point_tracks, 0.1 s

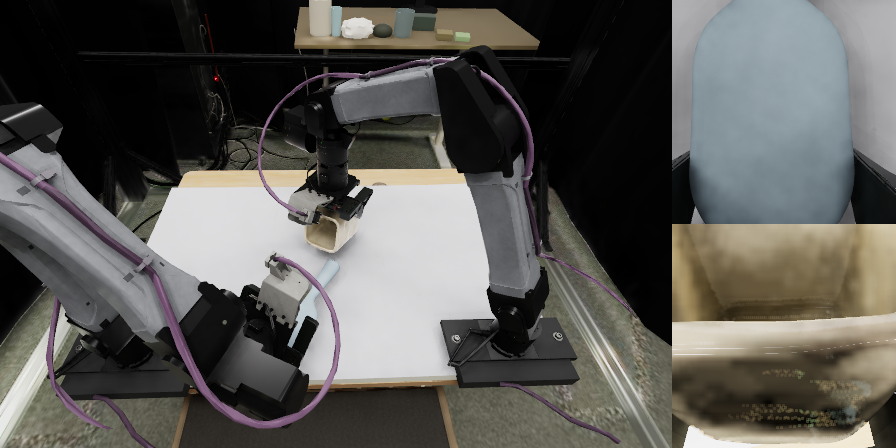R 12 -33 737, 0 75 67, -86 -34 39, 81. L -90 186 563, 33 -6 94, 87 42 -27, 71. Camera 572, 2 -70 -71
0: (342.2, 160.8, 0.657)
1: (362.3, 216.7, 0.717)
2: (322.0, 201.5, 0.756)
10: (238.6, 370.3, 0.449)
11: (305.1, 350.9, 0.550)
12: (259.8, 322.8, 0.575)

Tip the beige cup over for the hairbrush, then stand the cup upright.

0: (345.0, 162.7, 0.634)
1: (363.9, 211.7, 0.714)
2: (329.0, 202.0, 0.737)
10: (252.9, 380.8, 0.441)
11: (311.2, 344.8, 0.546)
12: (272.8, 329.0, 0.563)
